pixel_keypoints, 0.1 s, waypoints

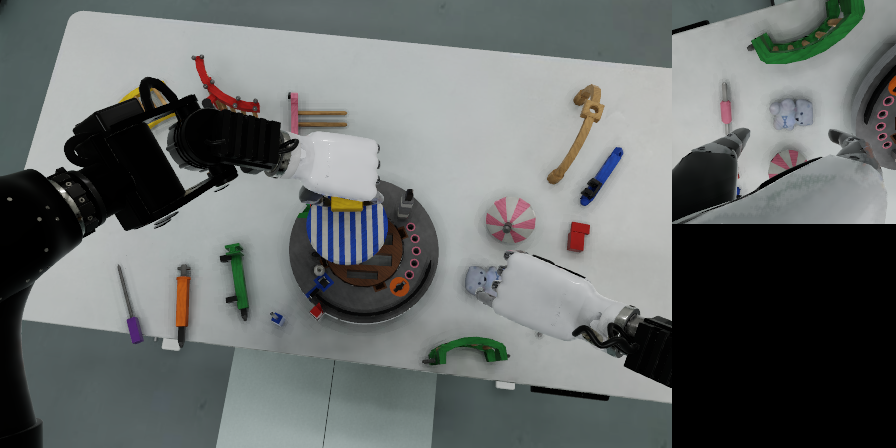R 238 106 689, 2 22 97, -94 -34 10, 68, tips -26 121 206, -29 200 210, -39 127 163, -60 130 156, -82 134 150. L 14 -31 722, 3 45 89, 100 -2 -2, 45, tips 28 107 189, 29 187 199, 37 127 148, 58 132 142, 80 136 135. Camera 773, -1 -29 -96

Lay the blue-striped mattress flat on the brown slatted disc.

R706603500706633500641598501t500501500i500499500 L514400496520470497506471496i500500500
